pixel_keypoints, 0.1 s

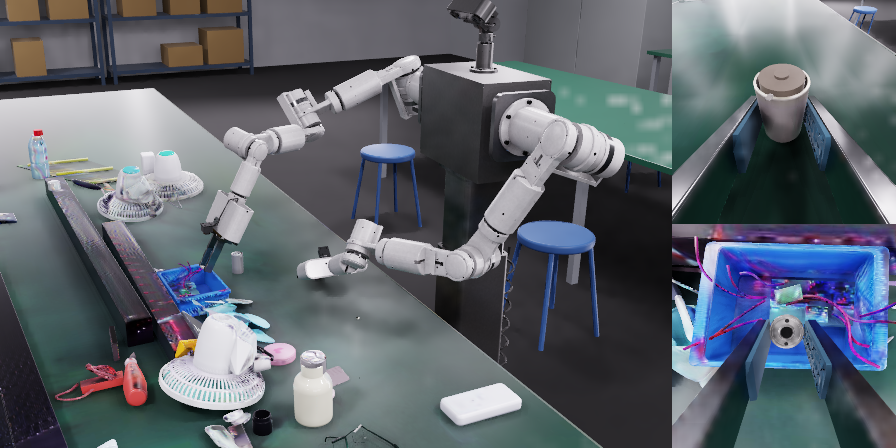R -328 103 2007, -42 90 10, -47 -31 83, 26. L -53 128 2148, -31 13 94, 94 -12 32, 31. Camera 880, 0 -94 -34

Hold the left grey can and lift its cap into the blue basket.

R391497500374564502369557498 L494565500488568499473572501
